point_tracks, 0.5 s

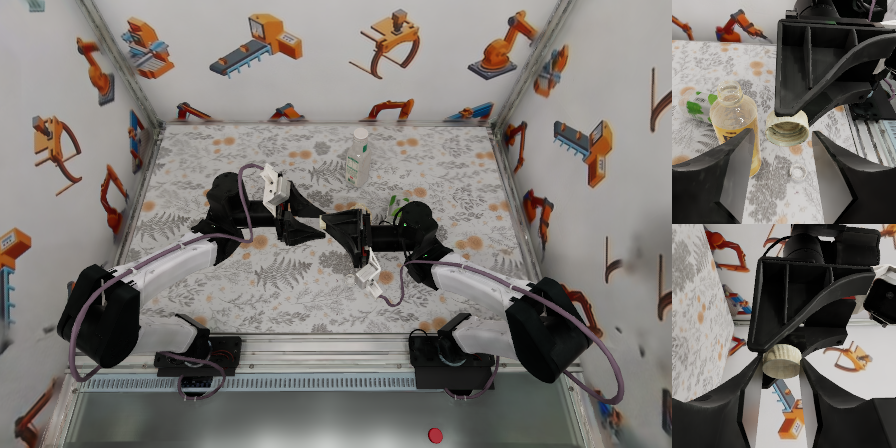R -19 2 791, -100 2 -1, 0 -50 -87, 29. L -34 -2 803, 100 0 1, 0 83 -56, 48. Camera 944, 1 -49 -87
0: (383.2, 223.9, 0.792)
1: (327.5, 230.3, 0.812)
2: (327.0, 219.0, 0.769)
10: (265.1, 223.0, 0.802)
11: (319.9, 236.3, 0.784)
12: (320.5, 210.4, 0.821)

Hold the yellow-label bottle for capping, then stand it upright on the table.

0: (392.3, 223.2, 0.790)
1: (336.7, 228.7, 0.813)
2: (336.0, 217.8, 0.775)
10: (254.9, 222.1, 0.826)
11: (307.5, 239.0, 0.802)
12: (309.1, 205.5, 0.848)
